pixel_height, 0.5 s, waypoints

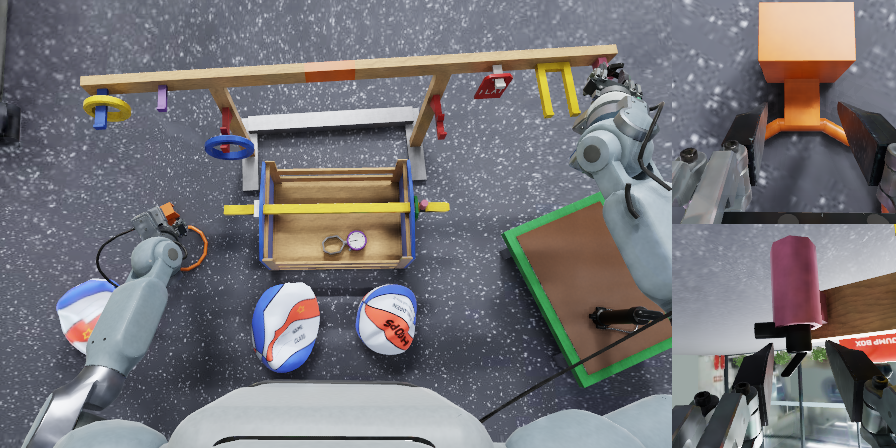R 526 780 495, 39 49 78, -89 0 45, 36. L -450 1188 283, -24 86 45, 88 -1 48, 46. Camera 1213, -1 97 24, 100 1 0

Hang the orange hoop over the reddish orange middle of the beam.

R612070433500500500501 L173226015499501500466
